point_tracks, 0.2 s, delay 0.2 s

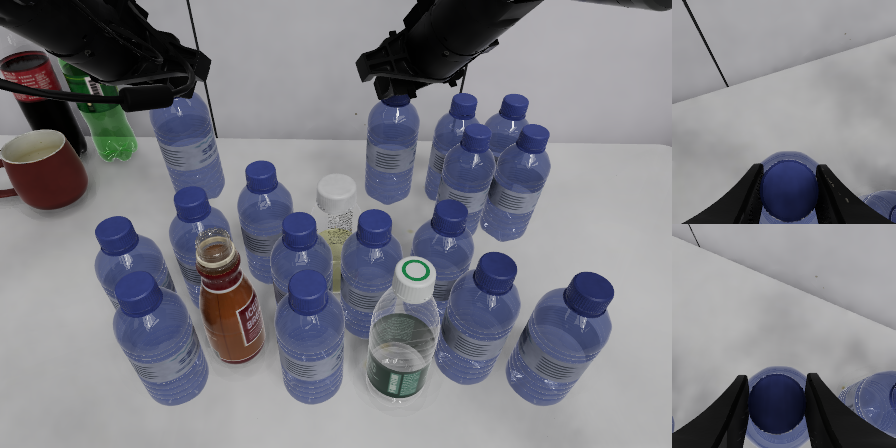R 66 -154 497, -30 11 95, 90 -30 31, 29. L -164 -142 454, 23 6 97, 94 26 -24, 29. Camera 440, 1 -72 -70
0: (458.0, 24.1, 0.383)
1: (377.5, 86.2, 0.490)
2: (416.5, 77.2, 0.505)
10: (74.7, 20.4, 0.338)
11: (191.0, 84.9, 0.448)
12: (149.0, 75.9, 0.460)

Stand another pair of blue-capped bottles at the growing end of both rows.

0: (469.1, 15.5, 0.418)
1: (401.7, 67.9, 0.530)
2: (424.6, 63.8, 0.538)
10: (76.5, 9.2, 0.336)
11: (186.6, 71.8, 0.448)
12: (160.5, 66.5, 0.455)
